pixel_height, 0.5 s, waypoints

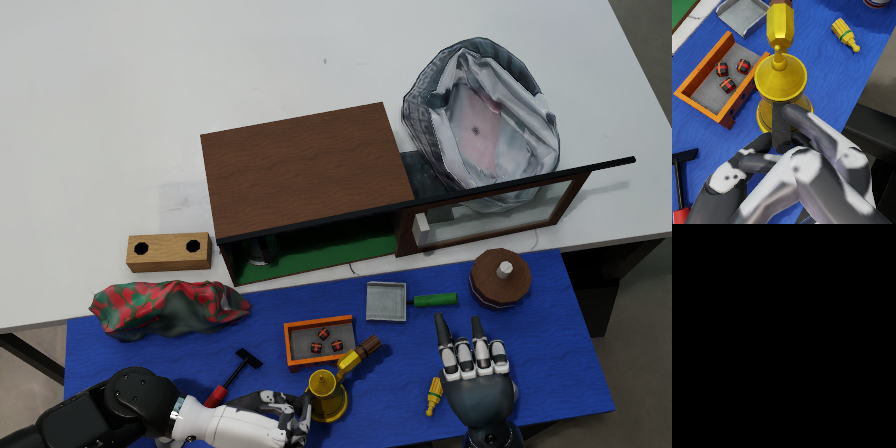R 129 743 256, -71 -3 71, -21 -94 -25, 33, tips -75 86 152, -81 139 161, -83 101 130, -110 121 131, -97 103 84. L -44 853 171, 51 76 41, 64 -1 -77, 11, tips 65 102 153, 68 139 157, 74 111 130, 101 133 132, 88 112 84. Camera 957, 0 89 46, 100 0 0

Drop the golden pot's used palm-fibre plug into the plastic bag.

R429306200486500505499t500501500 L339369139497479490489t500500500i500500500m500500500
